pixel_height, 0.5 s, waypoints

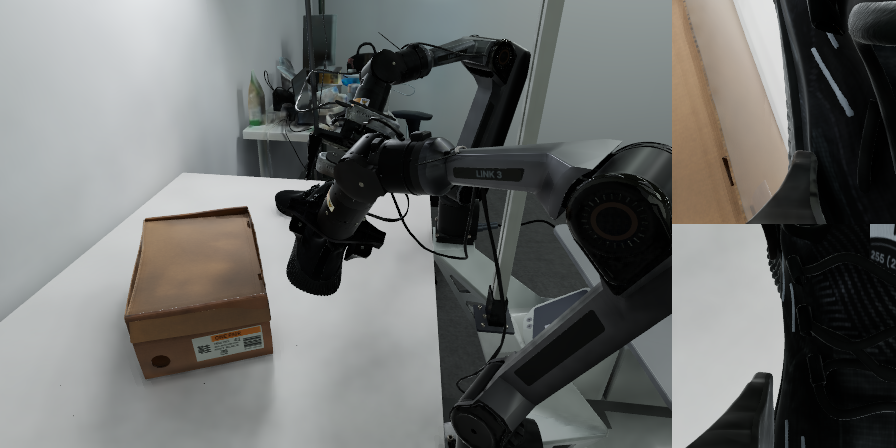R 3 303 686, -34 71 -61, -93 -35 11, 99. L -17 357 584, -25 80 55, 93 35 -9, 72. Camera 552, 0 48 88, 100 0 0

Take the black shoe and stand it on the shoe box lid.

R331210212501502497501 L325243195500500500483
